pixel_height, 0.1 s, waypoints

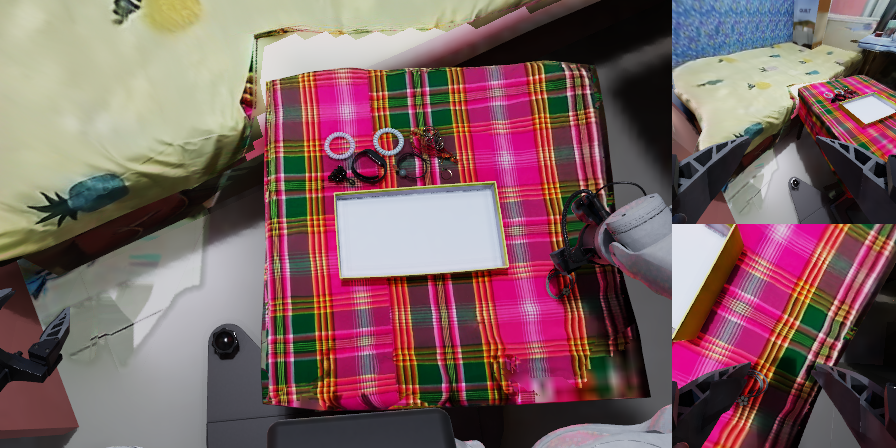R 413 1119 273, -1 98 21, 86 -10 50, 77. L -401 908 140, 27 57 78, 95 -3 -31, 79. Camera 1169, 0 96 27, 100 0 0

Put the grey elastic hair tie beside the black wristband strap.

R572283043496489510501
